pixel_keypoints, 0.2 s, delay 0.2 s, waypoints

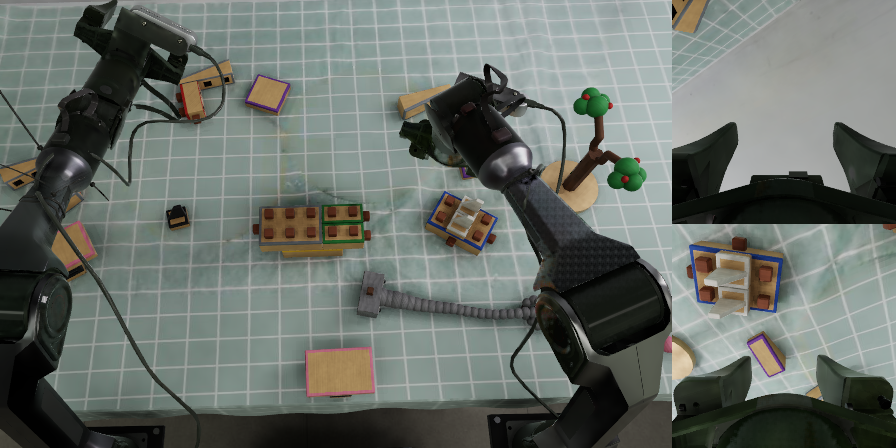R 168 -99 831, 14 11 98, -92 -34 17, 56. L -274 -286 811, 6 -75 66, -86 -38 -34, 89. Camera 856, 0 -38 -93

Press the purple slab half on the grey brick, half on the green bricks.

R623362486641407489589380488 L323269553310199574382244555
